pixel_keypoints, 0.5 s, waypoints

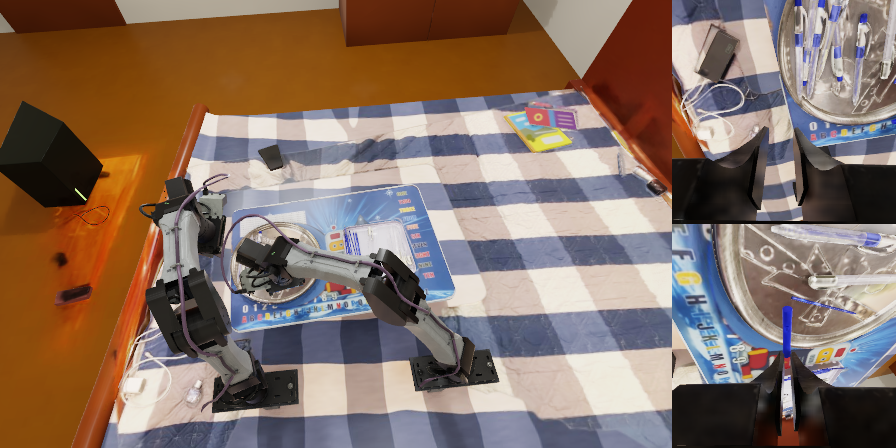R -105 145 982, -7 29 95, -26 -93 26, 6. L -320 76 952, 6 26 96, 100 6 -8, 24. Camera 981, -2 -53 -85

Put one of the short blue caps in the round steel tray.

R459578544461590541460581539 L362529500389543500373542500
